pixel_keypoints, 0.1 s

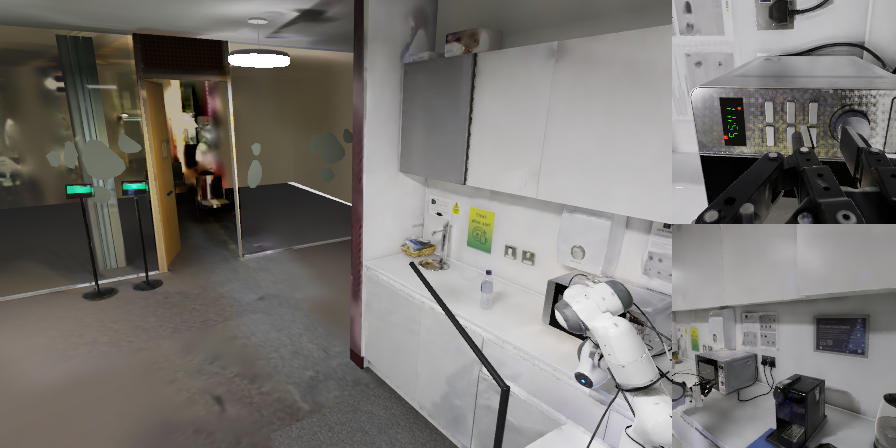R 1214 505 1660, 84 -25 48, 8 94 34, 28. Camera 1060, 0 -96 -27

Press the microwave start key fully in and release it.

R774701491792671486788697494
